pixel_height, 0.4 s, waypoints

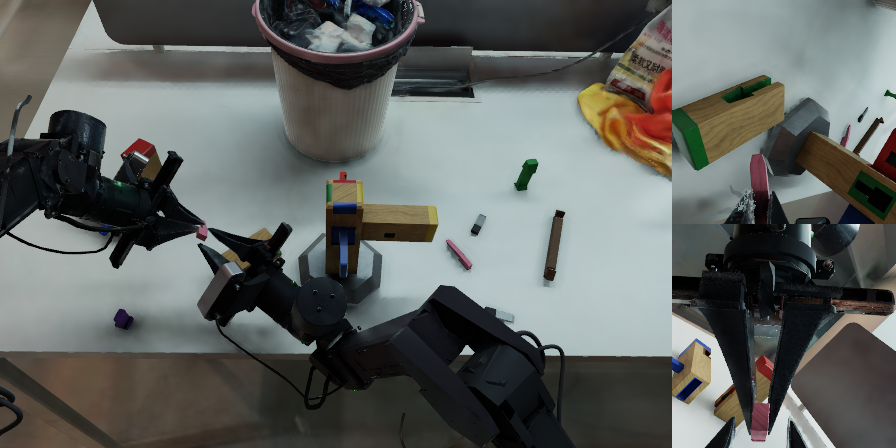R -159 591 393, -79 -22 57, 55 -66 51, 23. L -188 593 424, 64 72 27, 54 -67 51, 7. Camera 716, 2 81 58, 100 -2 0

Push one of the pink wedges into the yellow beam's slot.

R206238124498500500499 L194225123500500500493
